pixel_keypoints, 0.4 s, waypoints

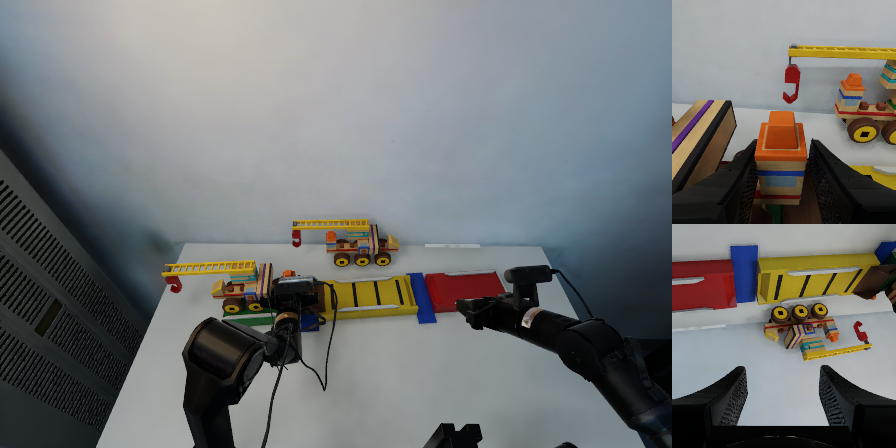R 273 158 674, -33 -3 94, -94 0 -33, 54. L -120 151 901, -7 -52 85, 100 -7 4, 37. Camera 872, -1 -70 -72

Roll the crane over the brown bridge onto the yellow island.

R689646500651617499623622502 L475637500484585501465586501
